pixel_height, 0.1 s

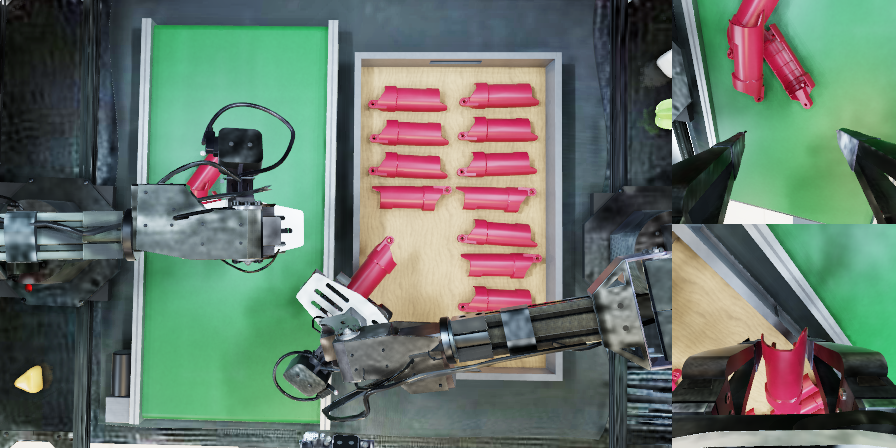R 5 786 -80, 0 98 18, -76 -12 64, 37. L -157 702 8, -28 96 4, 96 28 3, 64. Camera 885, -3 100 3, 100 3 0

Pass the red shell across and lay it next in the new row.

R364283100497522496463 L215235174503506499501
